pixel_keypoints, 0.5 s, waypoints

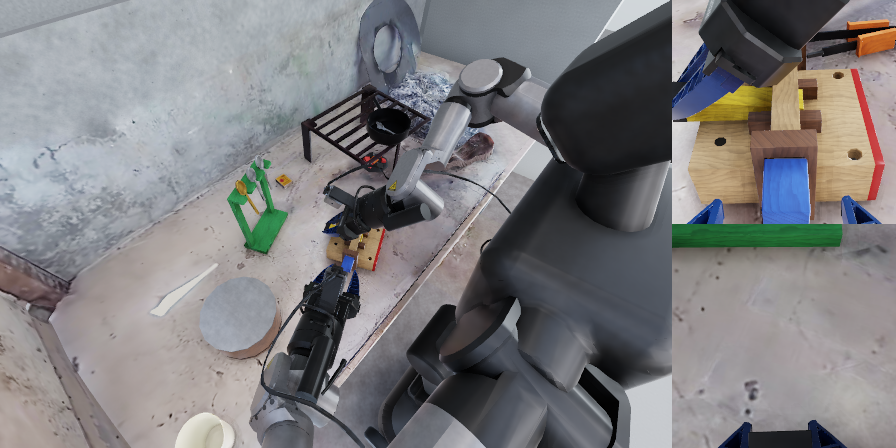R -20 12 829, -66 23 71, 31 -78 55, 24. L 15 116 702, 29 -55 79, 95 25 -17, 50. Camera 750, 0 -57 -82

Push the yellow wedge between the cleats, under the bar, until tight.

R529492495494522491501497501 L485641447518585452486571455
